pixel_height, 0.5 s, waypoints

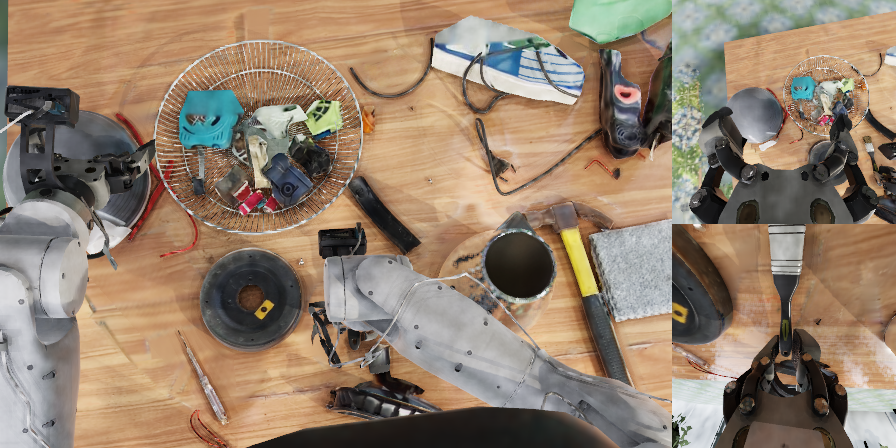R 26 1024 145, -5 100 -1, 100 5 8, 17. L -293 771 331, 1 58 81, 100 1 -3, 120. Camera 1056, 0 96 28, 100 0 0

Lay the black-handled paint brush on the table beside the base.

R354322016501499494483
